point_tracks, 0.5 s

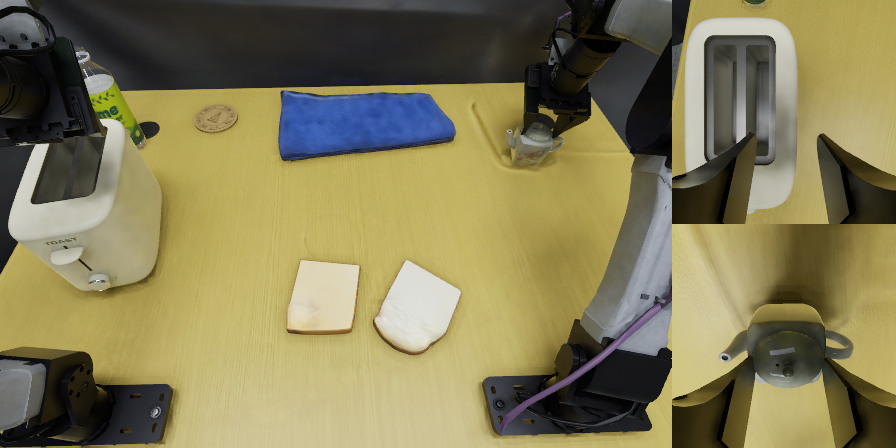R 398 -188 717, 6 28 96, 98 14 -11, 55. L -330 -120 464, -17 -22 96, 98 -17 14, 49. Camera 557, 0 -58 -82
0: (573.9, 89.1, 0.602)
1: (519.8, 125.8, 0.721)
2: (559.8, 130.0, 0.713)
10: (10.0, 124.5, 0.348)
11: (103.7, 125.1, 0.468)
12: (45.3, 132.7, 0.459)

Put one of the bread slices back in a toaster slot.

0: (573.6, 88.6, 0.601)
1: (514.5, 125.3, 0.720)
2: (563.8, 130.7, 0.711)
10: (10.0, 124.4, 0.348)
11: (104.1, 124.9, 0.468)
12: (44.8, 132.6, 0.459)
